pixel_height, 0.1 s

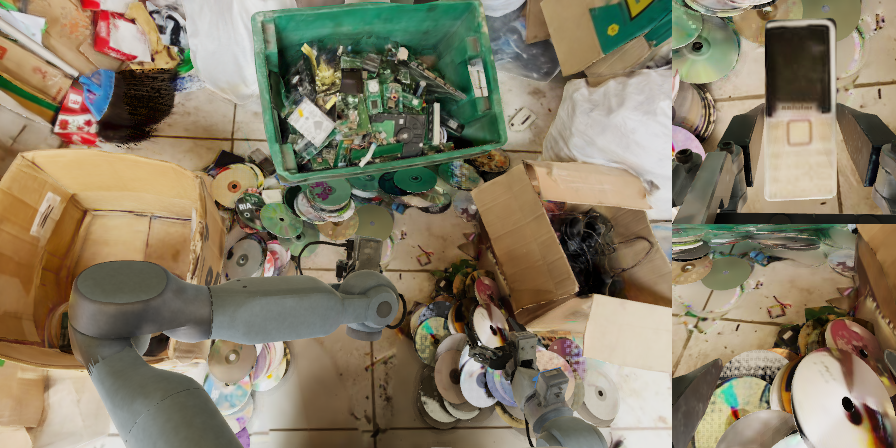R 413 947 166, -13 60 79, 98 -2 18, 101. L 126 945 290, 5 88 47, 100 -1 -9, 45. Camera 1158, 8 92 38, 100 -9 0

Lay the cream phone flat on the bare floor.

L357278193498501501455
